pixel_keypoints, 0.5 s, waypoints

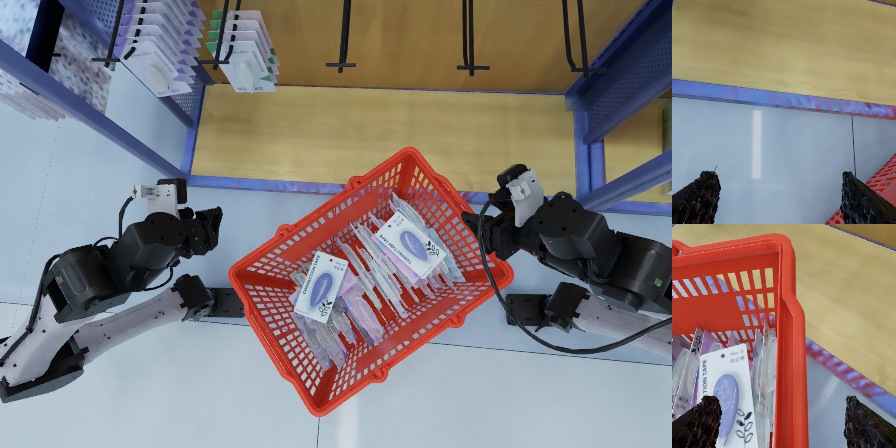R 245 -26 681, -49 -39 78, 82 -51 26, 61. L -243 -18 733, 26 -48 84, 95 0 -30, 62. Camera 978, -9 -21 -97

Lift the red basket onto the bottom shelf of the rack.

R676519598605496585640461584 L327537500386485501350485499
